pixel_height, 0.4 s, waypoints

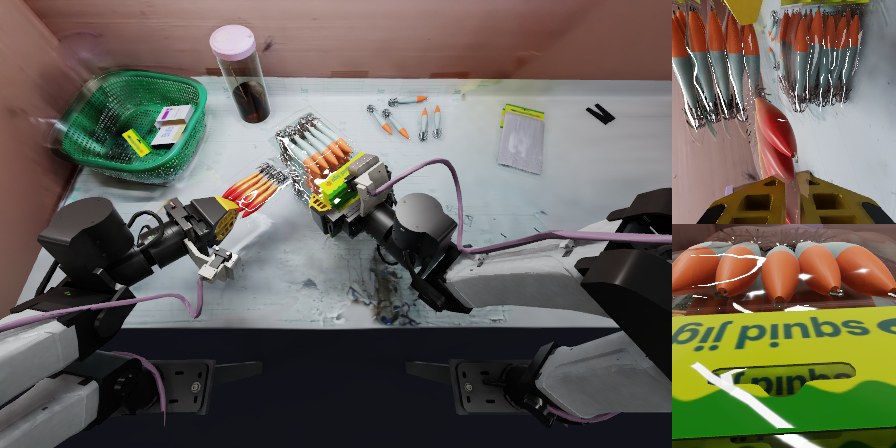R 5 425 270, -64 14 75, 76 1 65, 90. L -175 424 219, 68 30 67, -21 96 -21, 5. Camera 554, 0 91 42, 100 0 0

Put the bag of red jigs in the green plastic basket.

R338189114500501499487 L207198153487490509495
